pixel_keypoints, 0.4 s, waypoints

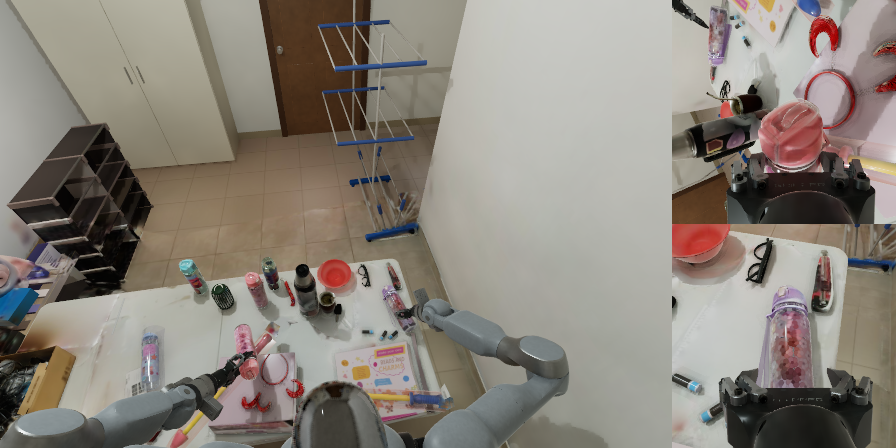R 297 373 1392, -17 22 96, 93 -28 23, 83. L -307 475 1121, 40 -3 91, -46 85 23, 64. Camera 1375, -3 -68 -73

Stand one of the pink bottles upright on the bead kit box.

R579630500557635499579621501 L430708516455703494459686506
